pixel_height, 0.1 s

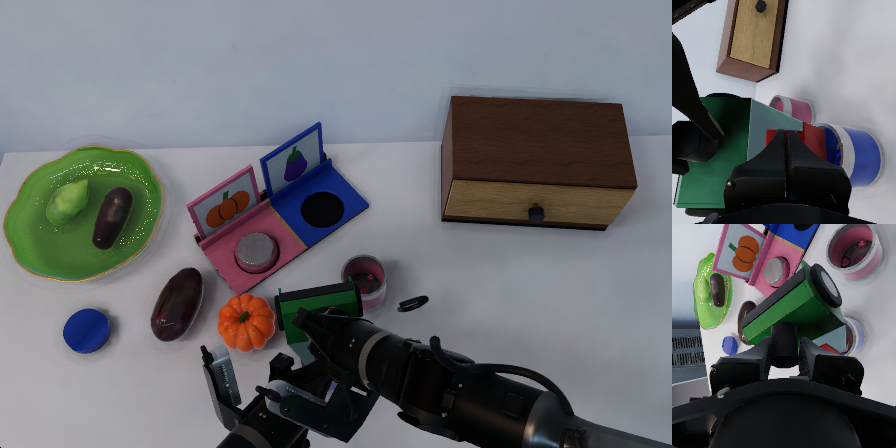R -29 673 240, -47 73 50, 75 63 -21, 24. L -30 735 216, 55 36 75, 9 87 -49, 0. Camera 855, -2 87 49, 100 2 0

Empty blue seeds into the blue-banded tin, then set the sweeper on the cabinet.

R323331183499500500485 L326390112501499501500
